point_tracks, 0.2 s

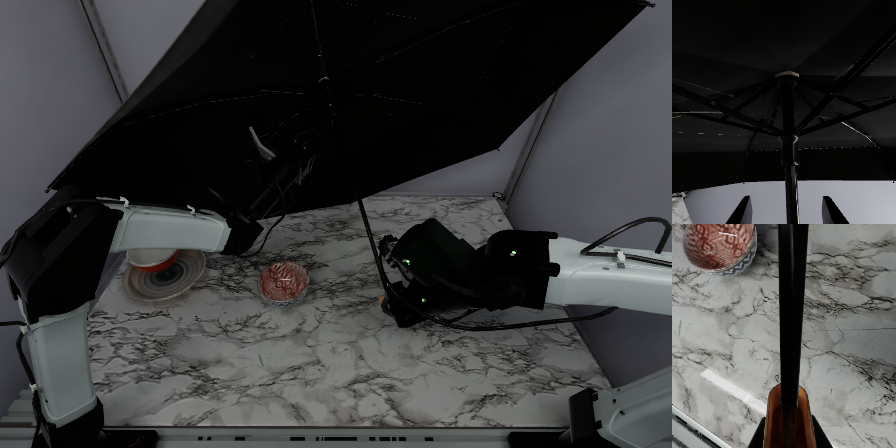R 98 142 585, -39 34 85, 87 -16 46, 22. L -40 -175 642, 60 -77 22, 11 -19 -98, 41. Camera 657, 1 -76 -65
0: (436.4, 294.3, 0.483)
1: (382.2, 308.4, 0.575)
2: (401.0, 301.9, 0.595)
10: (275.3, 179.4, 0.616)
11: (316.0, 125.6, 0.613)
12: (314.4, 140.1, 0.672)

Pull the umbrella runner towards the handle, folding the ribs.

0: (436.3, 294.1, 0.483)
1: (387.2, 306.6, 0.580)
2: (396.2, 303.5, 0.590)
10: (276.1, 178.7, 0.618)
11: (316.7, 125.1, 0.615)
12: (315.0, 139.5, 0.674)
